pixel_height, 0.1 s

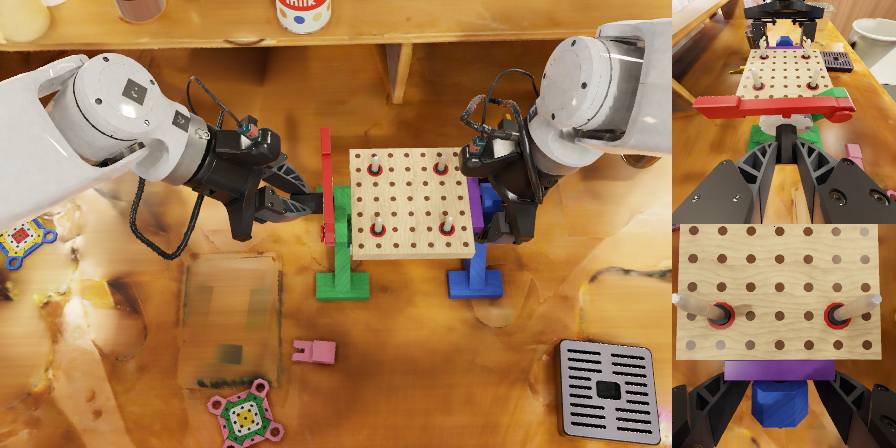R 187 686 332, -25 97 -1, -2 0 100, 64. L -38 655 328, 69 72 1, 2 -1 -100, 24. Camera 784, 0 91 42, 100 0 0

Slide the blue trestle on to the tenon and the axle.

R486211098500500500501 L306203129499500500519
